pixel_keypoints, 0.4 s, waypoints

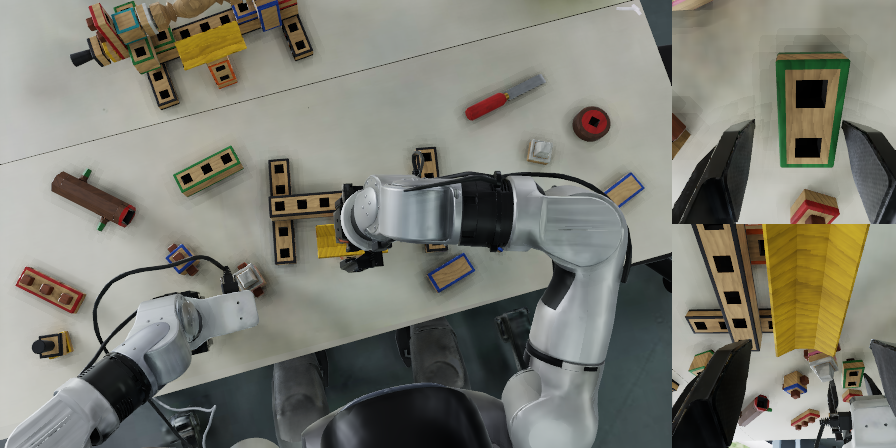R 11 15 708, -26 20 94, 8 98 -19, 64. L -187 141 797, 0 17 99, 22 96 -17, 50. Camera 834, 0 -17 -99

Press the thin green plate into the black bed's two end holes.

R539486500505472500511563501 L348648502372658506369637496
